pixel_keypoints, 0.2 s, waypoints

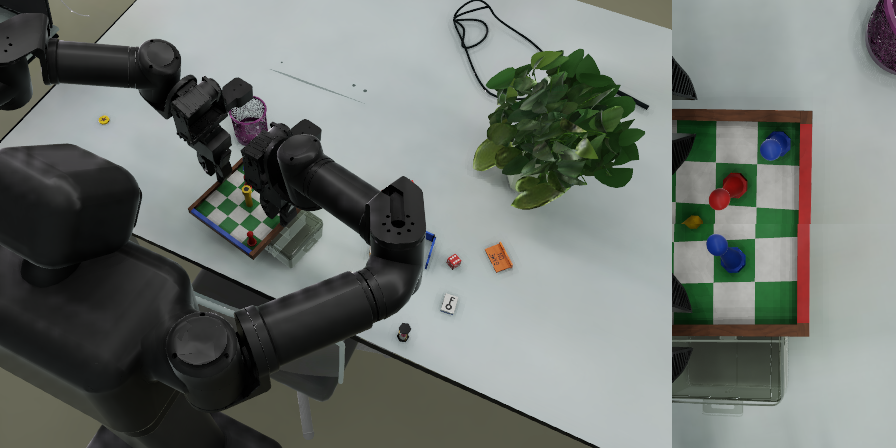R -118 -16 1318, 0 51 86, 78 54 -32, 23. L -257 -110 1374, 0 51 86, 78 53 -32, 23. Camera 1236, 0 -51 -86

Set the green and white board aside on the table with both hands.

R439444506435482506453501505 L374377506391437505375419506
